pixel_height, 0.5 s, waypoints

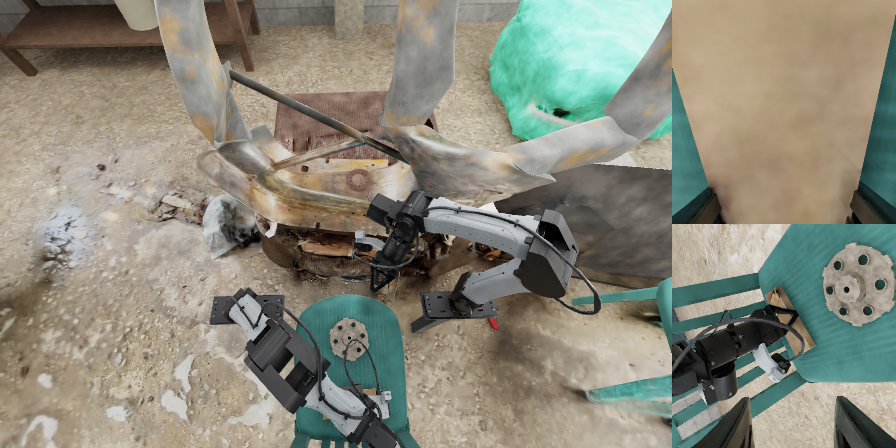R 98 706 195, -40 67 -62, 38 74 55, 41. L 32 948 -85, -3 100 2, 11 2 -99, 56. Camera 1362, -1 89 46, 100 1 0

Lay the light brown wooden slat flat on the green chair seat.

R377284656500500500499 L351405413499499498539
